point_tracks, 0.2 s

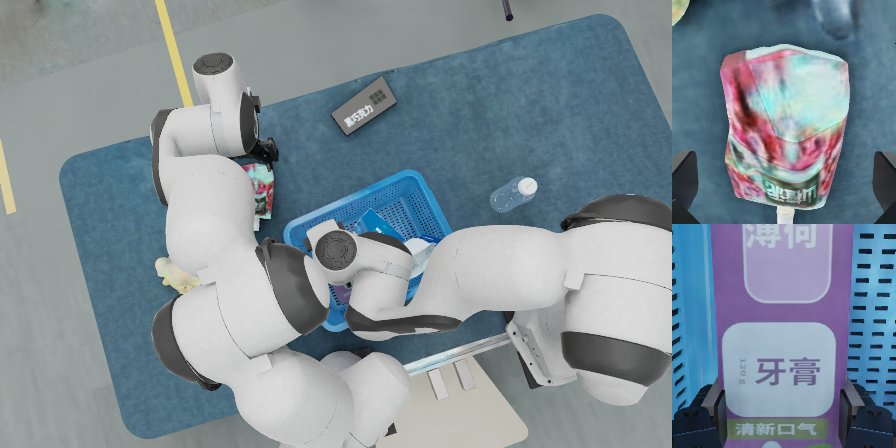R 8 114 1108, 2 22 98, 90 -43 7, 46. L -202 -131 1106, 3 45 89, 100 -4 -1, 85. Camera 1158, 0 -14 -99
0: (338.6, 266.2, 0.991)
1: (326.8, 279.0, 1.106)
2: (352.2, 266.5, 1.110)
10: (238.8, 136.6, 0.998)
11: (272.1, 167.1, 1.105)
12: (227.5, 169.0, 1.106)

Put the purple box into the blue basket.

0: (342.9, 268.2, 0.995)
1: (337.9, 275.7, 1.112)
2: (348.0, 270.9, 1.114)
10: (240.3, 136.5, 1.014)
11: (271.9, 166.7, 1.122)
12: (227.7, 167.8, 1.121)
